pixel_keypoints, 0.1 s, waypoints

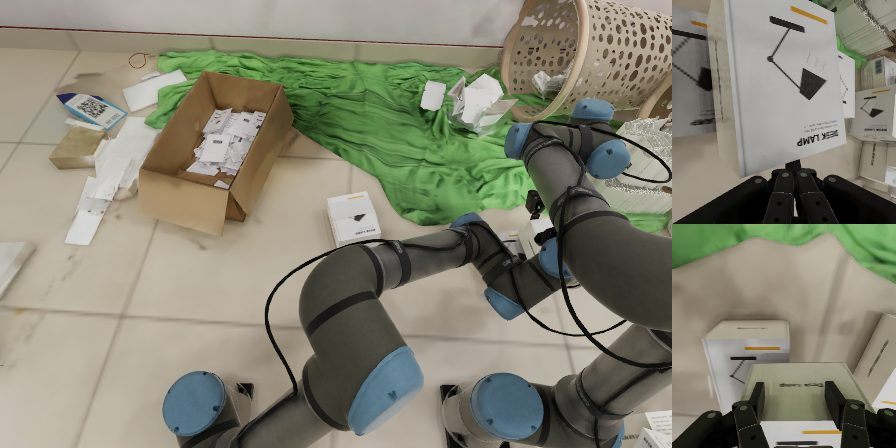R 557 -13 1046, 3 74 68, 99 -9 5, 61. L 572 129 951, 55 21 81, 83 -29 -48, 0. Camera 1048, 0 -53 -85

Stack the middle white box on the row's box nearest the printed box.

R718438501689494500715490501 L724566501730574504725576500
